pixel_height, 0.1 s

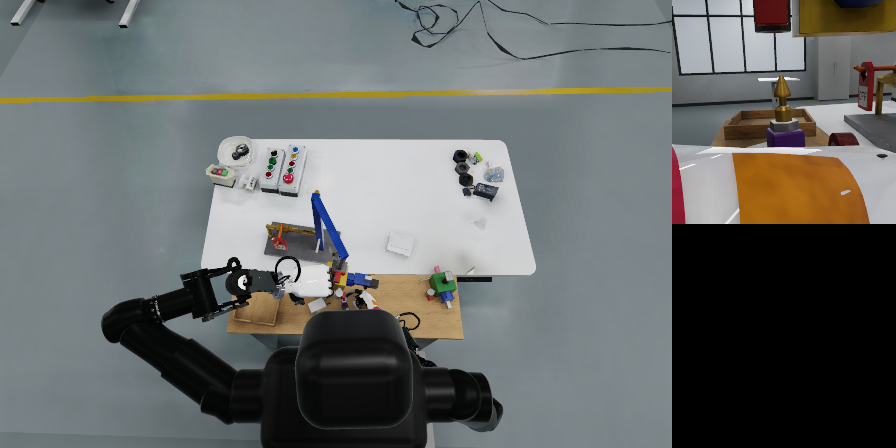R 17 1182 296, -98 -11 18, 17 3 98, 20, tips -70 114 181, -80 165 200, -69 120 144, -87 119 134, -108 124 126. L -64 984 257, 1 97 -23, 95 7 31, 60, tips -1 130 174, 2 209 182, 17 144 132, 32 153 122, 53 161 116. Camera 1237, 0 90 44, 100 1 0

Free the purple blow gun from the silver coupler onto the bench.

R343302055500500500481t500500500 L311296249495489495507
